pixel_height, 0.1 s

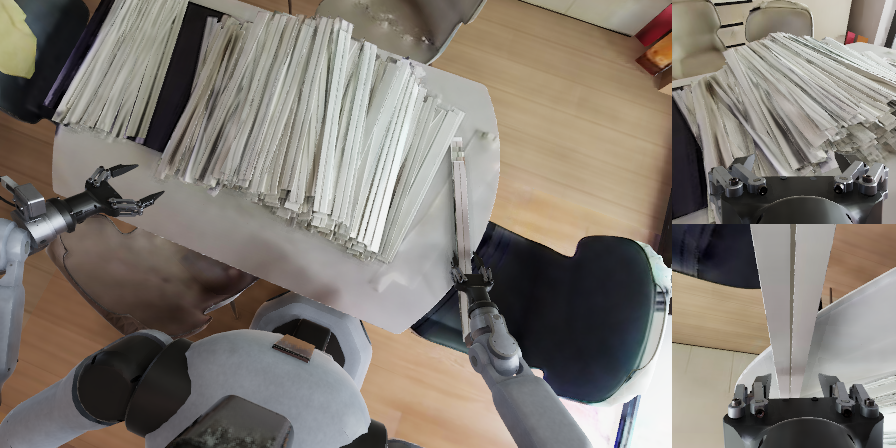R 350 974 110, 2 57 82, -100 0 2, 55. L -420 766 256, 56 58 59, 73 -1 -69, 90. Camera 1001, 0 98 20, 100 0 0

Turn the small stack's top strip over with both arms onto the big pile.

R464254026500500500480
